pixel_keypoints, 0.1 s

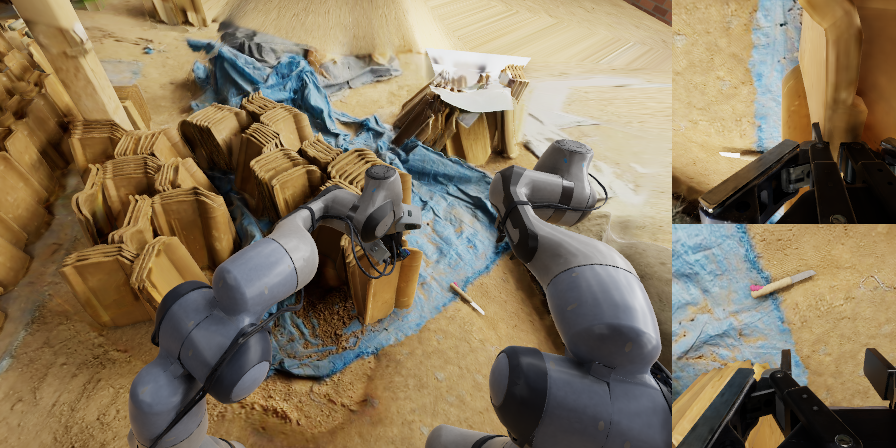R 481 70 903, 1 66 75, 30 71 -63, 60. L 170 108 970, 20 66 73, -61 -50 62, 9. Camera 1113, -1 -66 -75

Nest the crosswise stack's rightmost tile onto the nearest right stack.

R688494500660519503680555497 L556506500558541498562546504
